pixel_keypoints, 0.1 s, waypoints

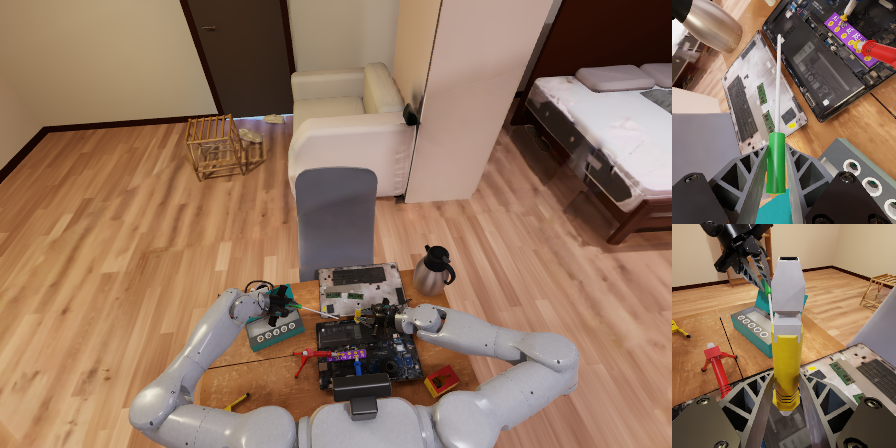R 80 319 1091, -81 7 58, 38 -70 60, 18. L -148 297 1136, 61 21 76, -29 96 -3, 14. Camera 1251, -3 -66 -75

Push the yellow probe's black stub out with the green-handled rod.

R530641532499644529501637519 L422625523447631520448623523
